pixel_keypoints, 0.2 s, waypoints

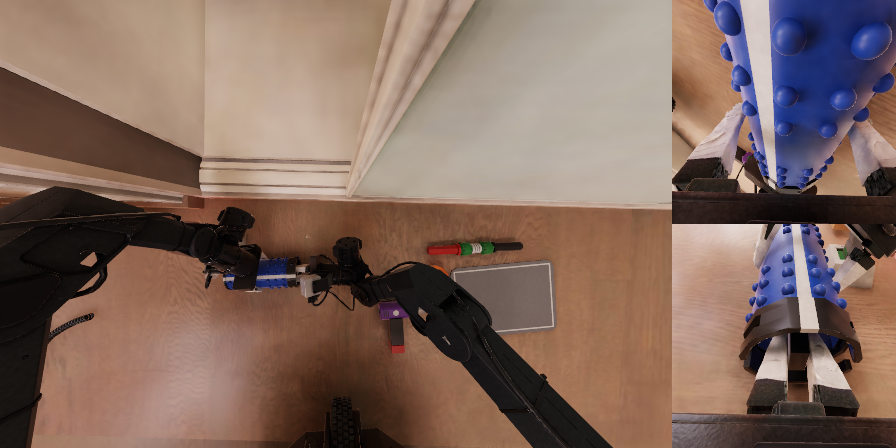R -123 136 566, -97 2 24, -4 -100 -7, 13. L -204 136 561, 20 45 87, -4 -89 46, 76. Camera 605, 0 3 -100

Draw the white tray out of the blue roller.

R497575500457578499456566501 L400554500429558484426588517
